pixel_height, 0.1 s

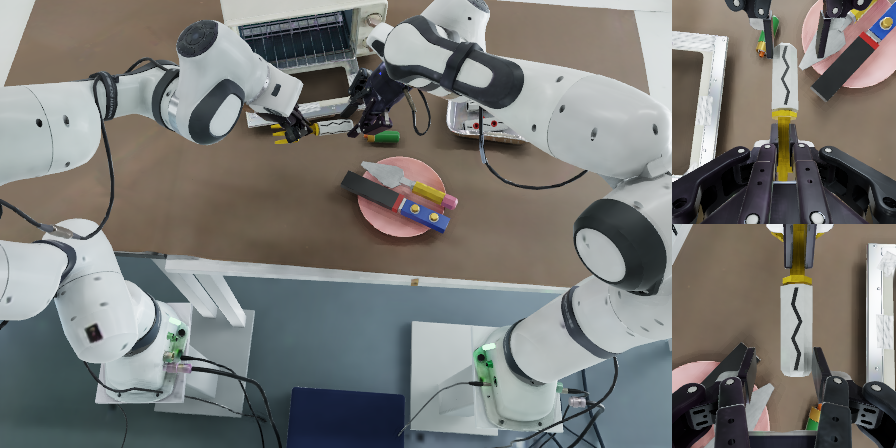R 47 945 615, -54 83 -16, -27 1 96, 46. L -44 941 600, 43 90 12, 27 0 -96, 12. Camera 1111, 2 92 38, 100 -2 0

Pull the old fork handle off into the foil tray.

R344124154501502501501 L305128171500500500488
